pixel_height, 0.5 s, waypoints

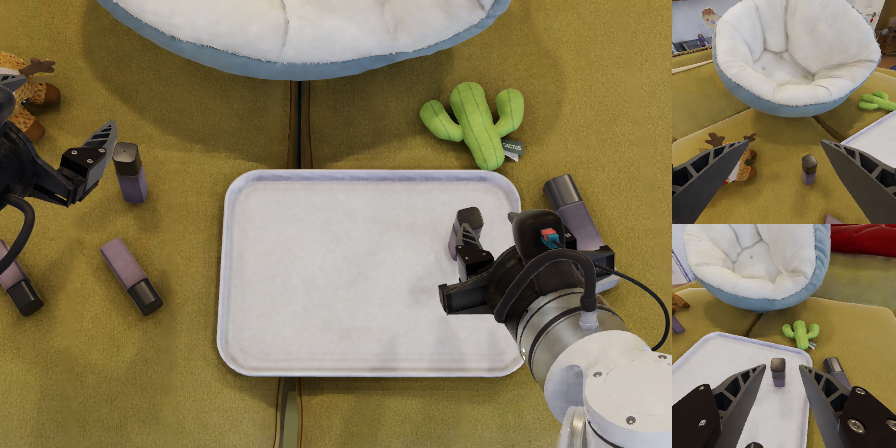R 141 785 371, -20 56 80, 97 -1 25, 44. L -248 725 465, 34 48 81, 88 13 -45, 87. Camera 895, 0 90 44, 100 0 0

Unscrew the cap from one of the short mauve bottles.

R499259101497502499500
